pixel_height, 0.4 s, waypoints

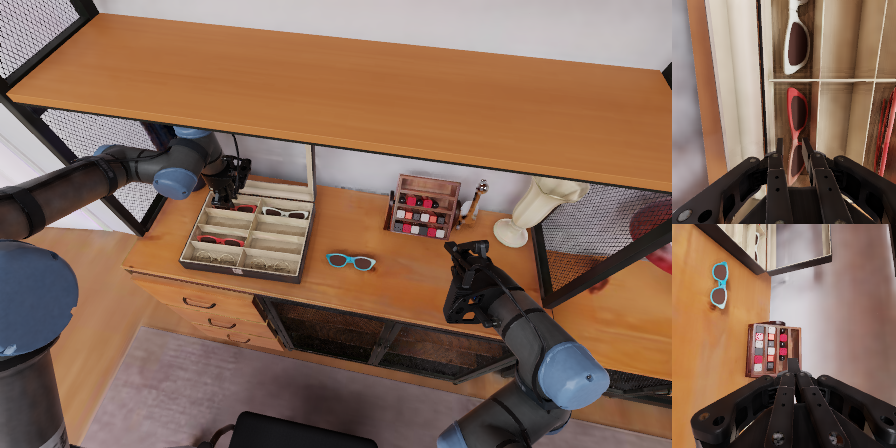R 238 590 317, -22 44 87, 6 -88 46, 0. L -316 795 586, 1 100 6, -14 6 -99, 25. Camera 855, 0 85 53, 100 0 0

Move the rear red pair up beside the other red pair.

R452247265500500500499 L234205037500500500499
